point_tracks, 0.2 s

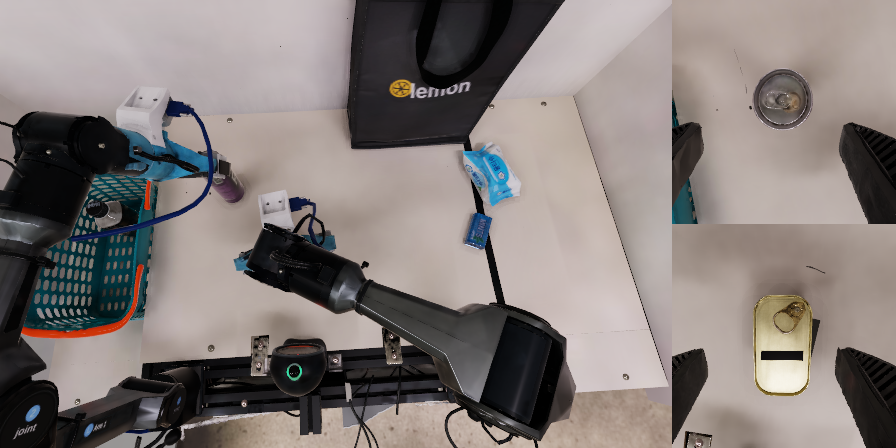R -86 53 601, -9 7 99, 97 -23 10, 86. L -260 -104 560, 5 -9 99, 99 12 -4, 92. Camera 852, 0 -29 -96
0: (286.9, 252.8, 0.482)
1: (264.1, 258.0, 0.596)
2: (317.9, 245.0, 0.607)
10: (148.0, 158.1, 0.441)
11: (221.9, 169.5, 0.558)
12: (161.5, 162.7, 0.563)

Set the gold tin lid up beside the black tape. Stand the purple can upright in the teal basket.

0: (289.3, 253.8, 0.481)
1: (267.5, 259.4, 0.596)
2: (321.3, 246.7, 0.605)
10: (152.0, 154.8, 0.442)
11: (224.9, 167.1, 0.559)
12: (164.2, 159.4, 0.563)
